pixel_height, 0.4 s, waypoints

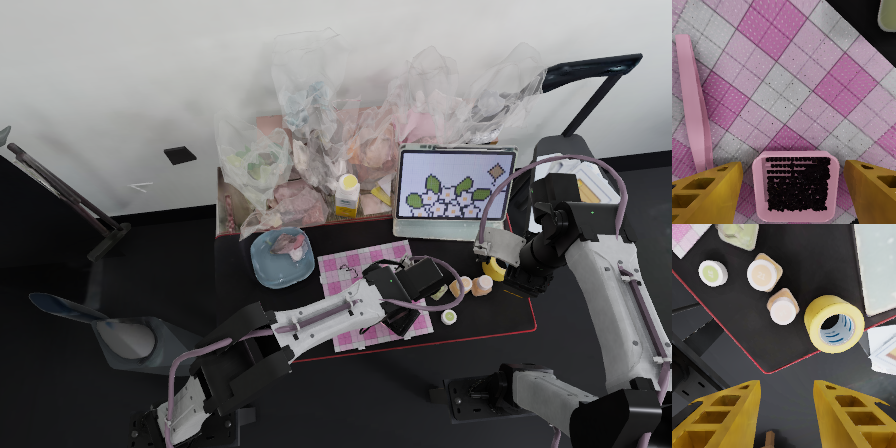R 323 735 209, 1 100 1, 42 -1 91, 35. L 95 864 175, 10 99 14, 77 1 -63, 68. Camera 882, -1 92 39, 100 1 0

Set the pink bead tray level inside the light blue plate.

R516274147500500500501 L386306019499500500473
